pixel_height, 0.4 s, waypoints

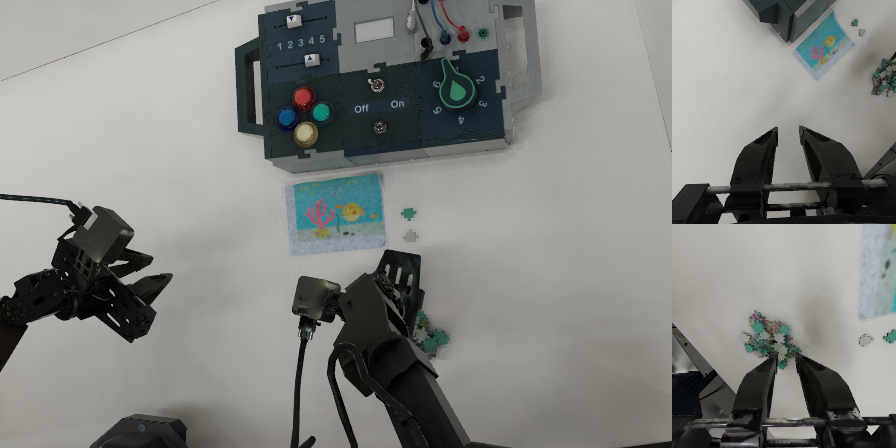R -153 819 -67, 1 99 -16, 18 16 97, 23. L -465 722 0, 23 94 24, 78 -3 -63, 30. Camera 859, -29 95 7, 96 29 0

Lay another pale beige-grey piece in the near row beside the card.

R409331028498508499499 L154272137500500500500
